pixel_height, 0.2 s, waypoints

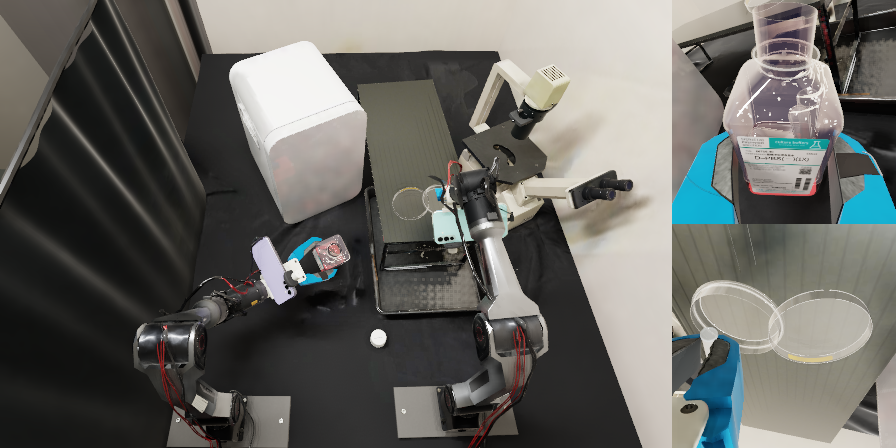R 278 826 569, 9 85 51, -99 10 0, 10. L -35 947 456, 76 34 56, 45 35 -82, 79. Camera 1052, -1 86 51, 100 1 0

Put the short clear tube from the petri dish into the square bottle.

R449194228501500500495 L327256105500500500459
